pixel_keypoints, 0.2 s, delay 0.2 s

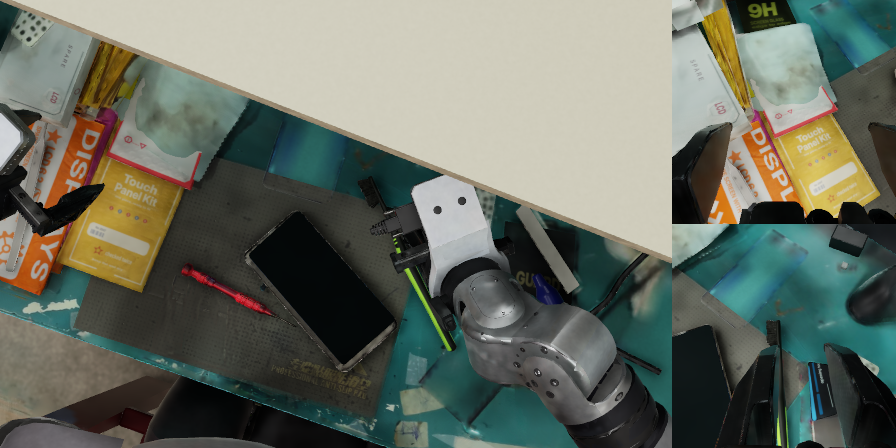R 77 -14 778, -26 -53 81, 93 -37 6, 25. L -238 -60 766, 55 -38 74, 67 73 -12, 80. Camera 891, 0 -15 -99

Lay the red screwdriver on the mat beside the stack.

done
